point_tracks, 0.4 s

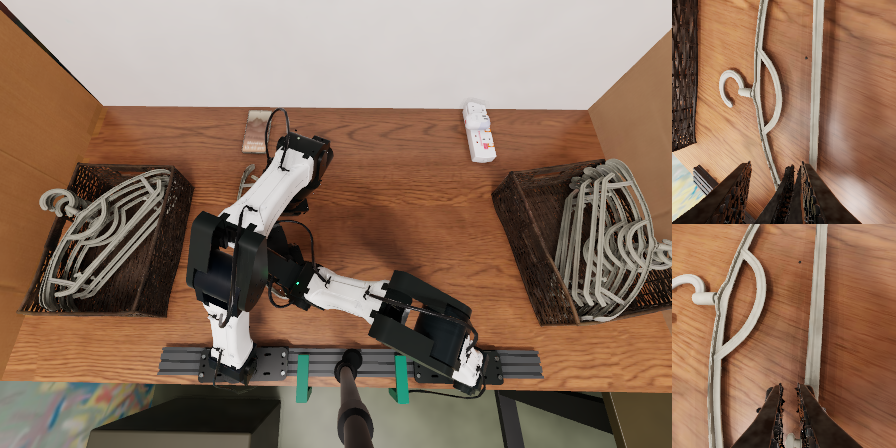R -163 74 776, -42 -26 87, 87 -38 31, 6. L -157 -27 726, -53 34 77, 81 -5 58, 31. Camera 791, -1 -36 -93
0: (286.5, 270.4, 0.672)
1: (268.8, 254.3, 0.772)
2: (278.3, 250.2, 0.780)
10: (292.5, 191.9, 0.634)
11: (281.4, 212.6, 0.741)
12: (261.8, 213.2, 0.712)

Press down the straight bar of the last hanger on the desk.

0: (287.8, 271.1, 0.675)
1: (270.2, 255.8, 0.776)
2: (279.9, 251.5, 0.785)
10: (292.5, 191.9, 0.634)
11: (281.7, 212.6, 0.742)
12: (261.6, 213.2, 0.711)
